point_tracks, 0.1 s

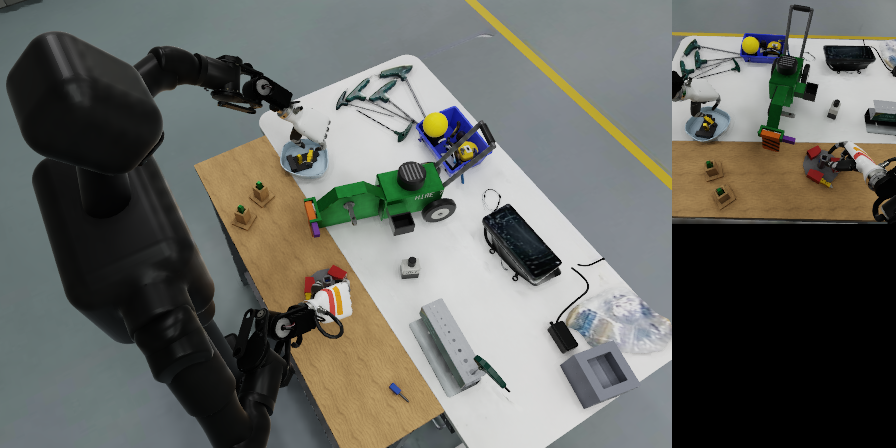R -20 142 1303, -16 -50 85, 98 -2 18, 33, tips -41 125 185, -43 179 203, -47 126 145, -65 132 133, -87 137 128. L -74 -216 1506, -10 58 81, 98 20 -2, 28, tips 36 107 196, 39 170 208, 41 119 149, 61 124 139, 84 127 136. Camera 1270, 0 -50 -86
0: (335.9, 312.5, 1.201)
1: (317.3, 281.8, 1.299)
2: (338.6, 280.9, 1.308)
3: (-0.041, 0.125, 0.185)
4: (-0.043, 0.179, 0.203)
5: (-0.047, 0.126, 0.145)
6: (-0.065, 0.132, 0.133)
7: (-0.087, 0.137, 0.128)
10: (312.8, 116.9, 1.410)
11: (318.2, 149.9, 1.506)
12: (301.6, 146.6, 1.507)
13: (0.036, 0.107, 0.196)
14: (0.039, 0.170, 0.208)
15: (0.041, 0.119, 0.149)
16: (0.061, 0.124, 0.139)
17: (0.084, 0.127, 0.136)

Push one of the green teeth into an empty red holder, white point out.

0: (336.3, 313.9, 1.194)
1: (316.3, 283.1, 1.291)
2: (340.3, 282.1, 1.302)
3: (-0.041, 0.126, 0.185)
4: (-0.043, 0.178, 0.203)
10: (312.8, 117.0, 1.409)
11: (319.3, 150.2, 1.506)
12: (300.6, 146.5, 1.507)
